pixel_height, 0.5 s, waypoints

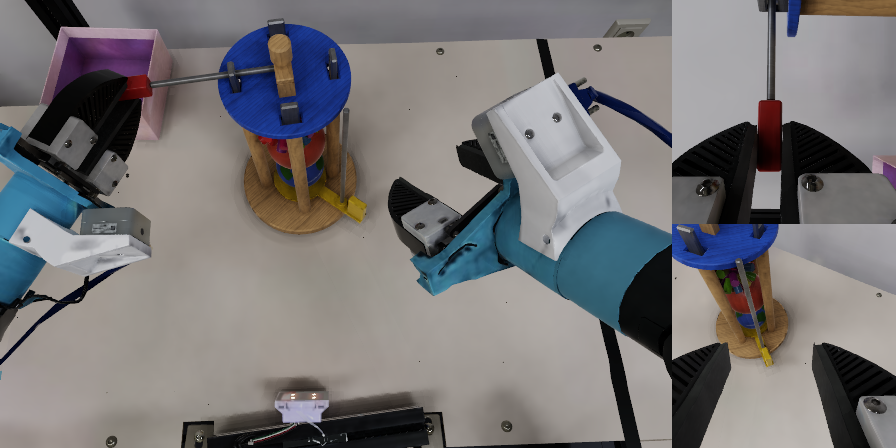R 90 364 173, -41 64 65, 85 1 52, 58. L -197 367 253, 43 -1 90, 2 100 0, 16. Camera 622, 1 94 33, 100 -1 0

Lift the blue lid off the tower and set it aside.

R353085309509491504499 L069105255500501501484
